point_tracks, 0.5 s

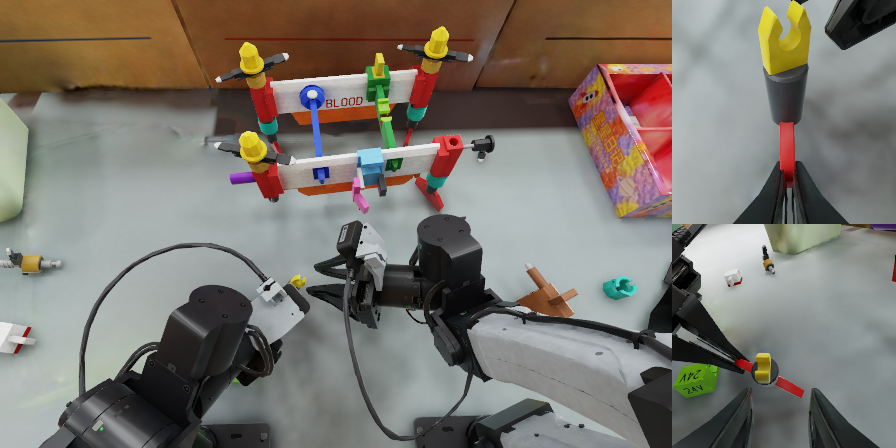R -23 80 478, -95 -2 32, 23 -75 62, 36. L -104 128 487, 22 -18 96, 67 74 -2, 7. Camera 553, 0 -43 -90
0: (404.6, 286.6, 0.439)
1: (314.8, 297.2, 0.461)
2: (324.8, 263.8, 0.496)
10: (218.7, 357.8, 0.371)
11: (271.0, 318.7, 0.486)
12: (258.6, 304.7, 0.487)

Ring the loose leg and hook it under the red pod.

0: (411.6, 292.5, 0.436)
1: (320.8, 306.0, 0.455)
2: (329.6, 271.5, 0.491)
10: (218.4, 356.7, 0.370)
11: (269.4, 315.5, 0.485)
12: (260.2, 305.2, 0.485)
